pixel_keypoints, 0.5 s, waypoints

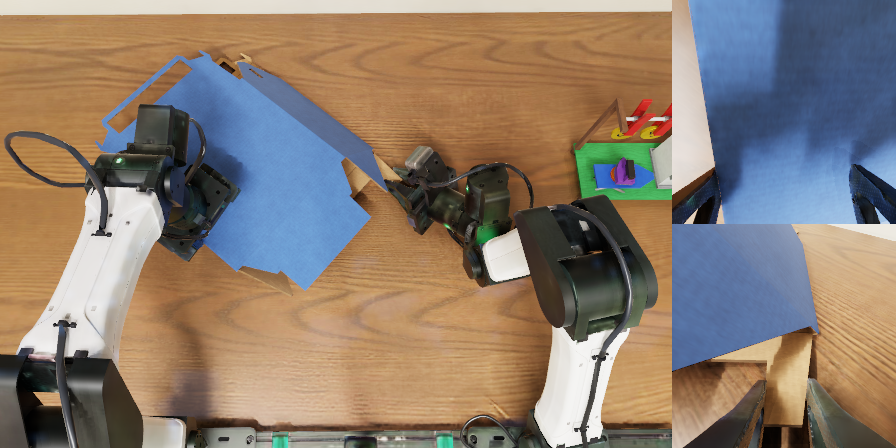R 97 -74 939, -72 -44 53, 64 -72 26, 24. L -179 -8 815, 14 14 98, 58 -81 3, 73. Camera 883, 0 -32 -95

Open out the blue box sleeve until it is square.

R615481500550447500562425497 L352446495404434494369507497
